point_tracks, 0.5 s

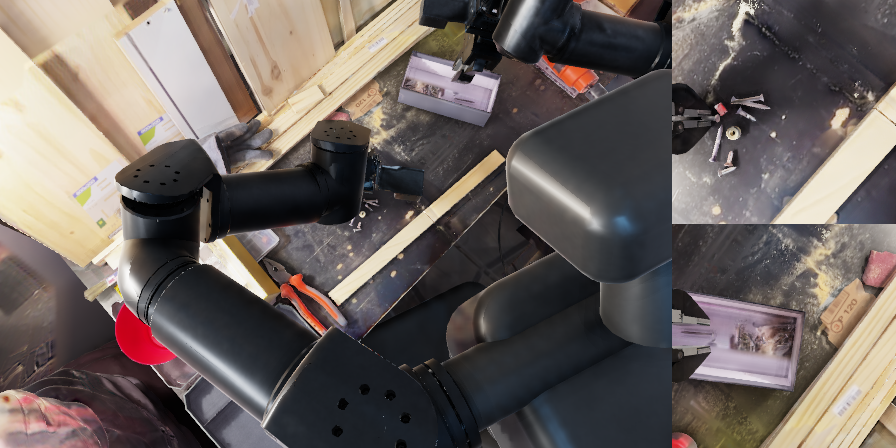R 234 -283 974, -16 24 96, 16 -95 27, 18. L 17 -38 989, 2 27 96, -14 95 -27, 4. Camera 956, 0 -27 -96
0: (489.5, 34.7, 0.859)
1: (460.4, 81.4, 0.969)
2: (462.3, 63.8, 0.979)
10: (344.8, 181.7, 0.874)
11: (343.9, 209.7, 0.986)
12: (345.6, 198.0, 0.993)

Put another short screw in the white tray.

0: (489.5, 34.9, 0.859)
1: (460.4, 82.0, 0.969)
2: (462.3, 63.9, 0.979)
10: (321.0, 180.1, 0.830)
11: (332.4, 209.4, 0.941)
12: (333.2, 198.9, 0.946)
